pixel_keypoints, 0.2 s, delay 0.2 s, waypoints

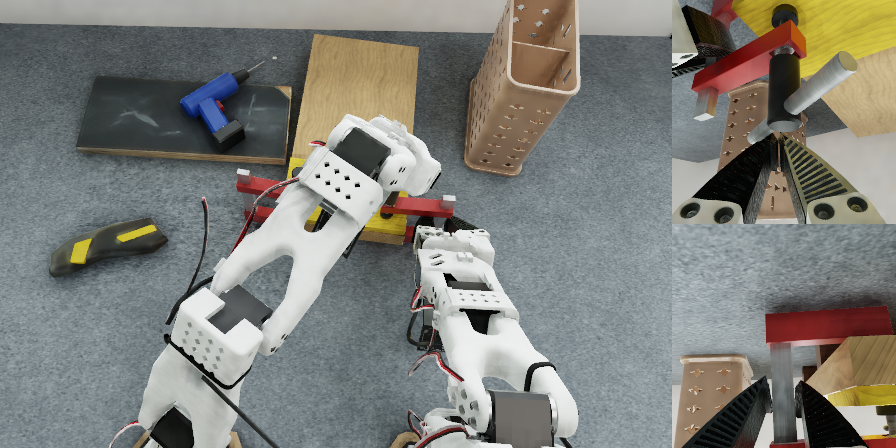R 98 4 566, 4 -36 93, -100 -6 2, 11. L 65 -66 515, 33 -9 94, -80 -56 22, 0. Camera 560, 5 -42 -91

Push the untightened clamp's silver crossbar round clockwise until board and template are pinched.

R609583502602507501582505501 L528397484
